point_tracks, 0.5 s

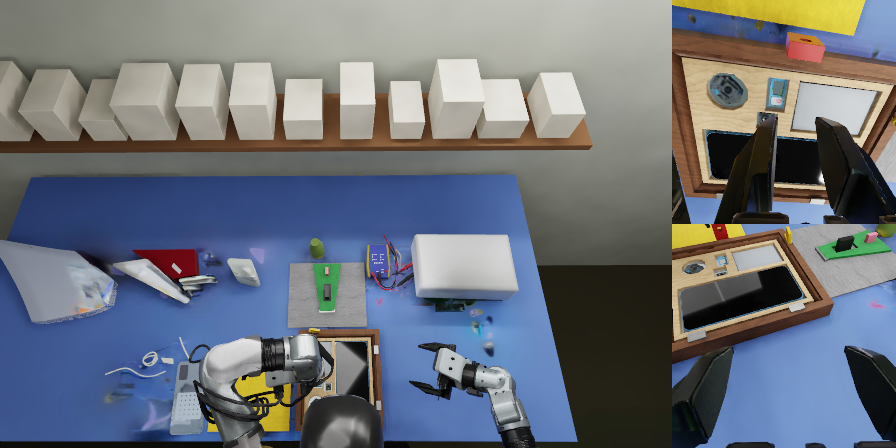R 185 313 965, -81 -2 59, 34 -83 45, 75. L -56 336 974, 0 42 91, -14 -90 42, 24. Camera 1095, -1 -46 -89
0: (472.7, 376.9, 0.894)
1: (413.4, 385.9, 0.944)
2: (424.3, 344.5, 0.986)
10: (308.1, 367.2, 0.865)
11: (310.1, 363.5, 0.983)
12: (312.3, 383.9, 0.964)

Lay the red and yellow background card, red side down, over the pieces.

0: (472.6, 376.9, 0.894)
1: (413.3, 386.0, 0.943)
2: (424.3, 344.4, 0.986)
10: (292.6, 357.3, 0.842)
11: (302.2, 347.3, 0.964)
12: (319.0, 363.6, 0.946)
